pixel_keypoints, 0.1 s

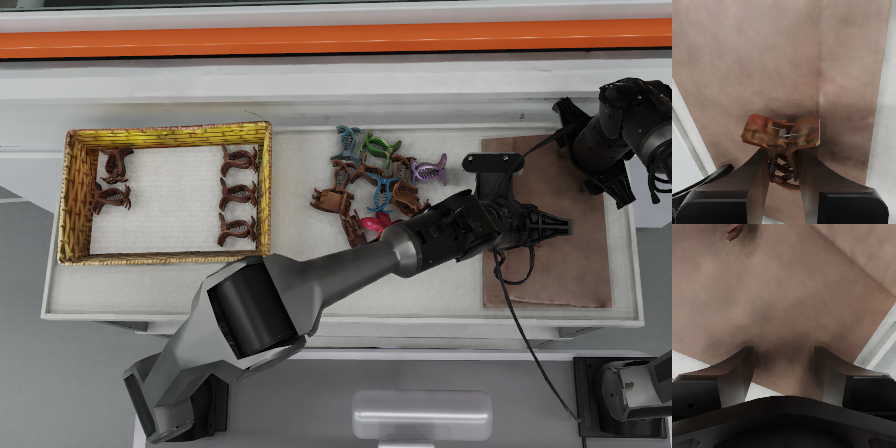R 346 -80 928, 7 21 97, -46 -86 22, 51. L 257 0 897, 53 -1 85, -85 -4 53, 20. Camera 846, -9 -25 -96

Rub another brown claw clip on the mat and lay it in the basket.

R768382502755456499728400501 L675562486694559481709563493
